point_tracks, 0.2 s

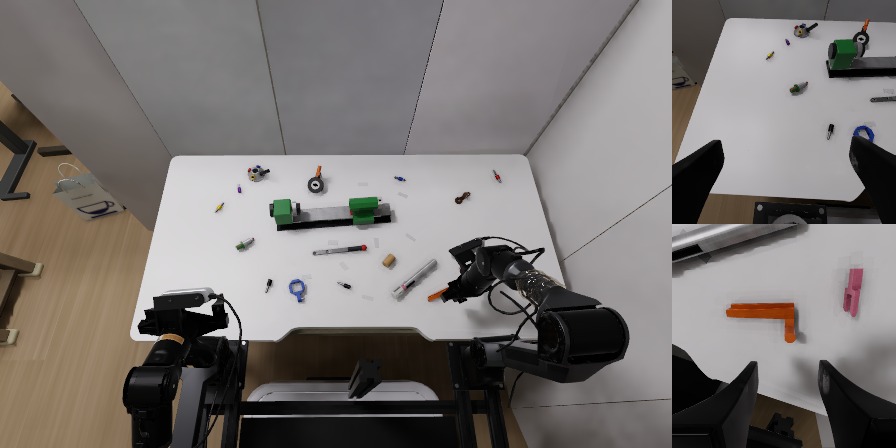R 323 175 964, -1 47 88, 91 -37 20, 48. L -290 159 780, -4 -39 92, 100 -7 2, 100. Camera 1012, 0 -46 -89
0: (478.7, 276.3, 0.858)
1: (451.5, 298.3, 0.957)
2: (473.9, 287.5, 0.971)
10: (175.0, 340.9, 0.670)
11: (224.3, 299.3, 0.781)
12: (165.9, 303.6, 0.779)

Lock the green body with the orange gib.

0: (477.6, 277.7, 0.866)
1: (454.1, 297.2, 0.967)
2: (469.4, 289.8, 0.977)
10: (175.0, 340.9, 0.670)
11: (224.3, 299.3, 0.781)
12: (165.9, 303.5, 0.779)
